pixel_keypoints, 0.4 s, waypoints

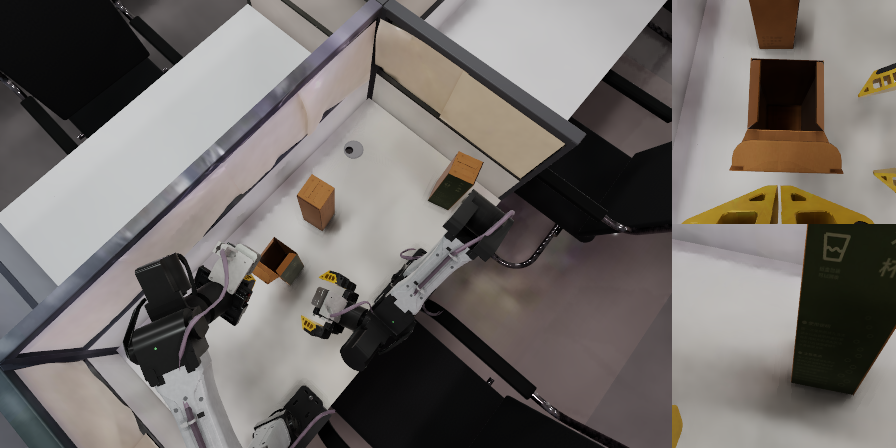R -50 177 879, -83 -28 49, 41 -89 18, 94. L -174 102 709, 32 -25 91, 85 51 -16, 0. Camera 1009, 0 -26 -97

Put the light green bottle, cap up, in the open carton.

R521645536466636520494572522 L371619486416579486409570486
